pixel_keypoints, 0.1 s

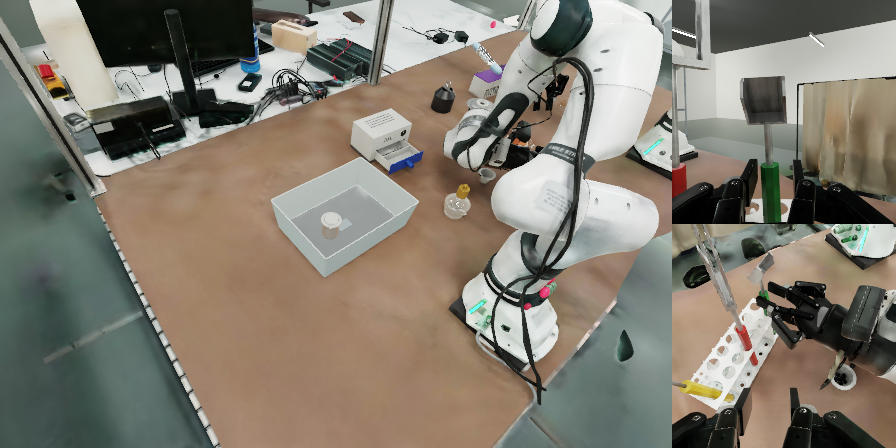R 639 -361 1106, 2 98 20, -99 5 -13, 37. L 674 -162 1041, 93 26 -26, -37 68 -63, 36. Camera 788, 7 -65 -76

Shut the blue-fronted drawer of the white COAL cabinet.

R709264500715326500696326499 L675397502719416505718403500
